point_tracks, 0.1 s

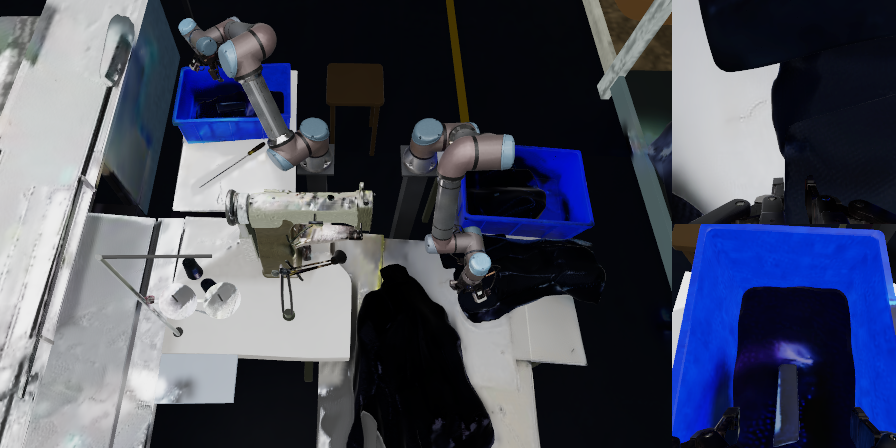R -546 -716 2410, 29 42 86, 6 89 -45, 87. L 528 281 2117, -1 46 89, 100 7 -3, 20. Camera 2087, 1 -45 -89
0: (209.4, 57.0, 2.307)
1: (222.4, 66.2, 2.435)
2: (221.6, 83.1, 2.386)
10: (468.4, 280.6, 2.010)
11: (466.3, 291.2, 2.116)
12: (456.8, 290.4, 2.118)

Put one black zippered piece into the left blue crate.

0: (209.4, 57.0, 2.307)
1: (222.4, 66.2, 2.435)
2: (221.6, 83.2, 2.386)
10: (468.1, 280.5, 2.012)
11: (463.7, 290.9, 2.118)
12: (458.9, 290.5, 2.119)
